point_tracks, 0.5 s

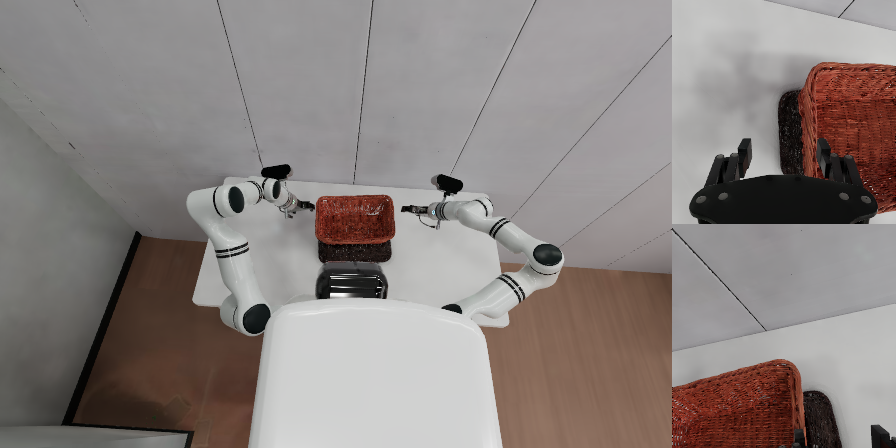R 269 -44 1258, -33 -3 94, 92 21 33, 58. L -120 -52 1266, 21 14 97, 97 -11 -20, 58. Camera 1333, 2 -48 -87
0: (432.0, 211.4, 1.145)
1: (402.7, 209.2, 1.246)
2: (421.5, 214.0, 1.271)
10: (291.0, 202.9, 1.149)
11: (312.8, 208.1, 1.258)
12: (291.8, 210.8, 1.273)

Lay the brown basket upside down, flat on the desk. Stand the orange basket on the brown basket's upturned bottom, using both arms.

done
